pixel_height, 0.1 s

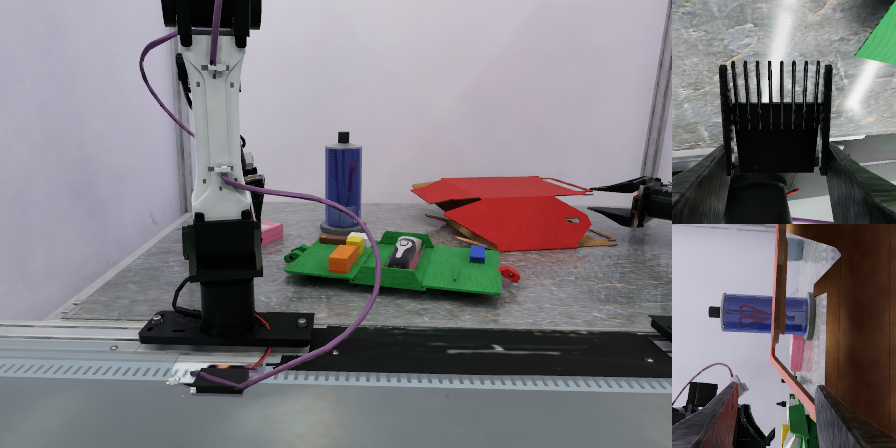R 525 218 995, -70 0 72, 0 100 1, 36. L -139 212 727, 21 98 0, 97 -21 14, 43. Camera 300, 0 26 96, 100 0 0

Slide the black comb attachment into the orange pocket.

R597198082 L249226095509531494457
